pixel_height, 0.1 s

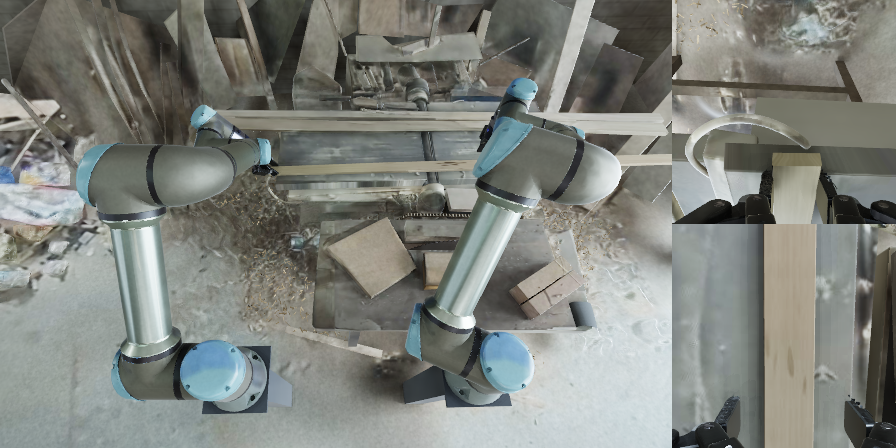R 520 1008 812, 0 100 -1, 3 -1 -100, 75. L -226 1026 788, 57 82 2, -3 0 100, 33. Camera 1047, 0 88 48, 100 0 0

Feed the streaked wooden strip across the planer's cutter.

R472159041500500500499 L290168024500500500487
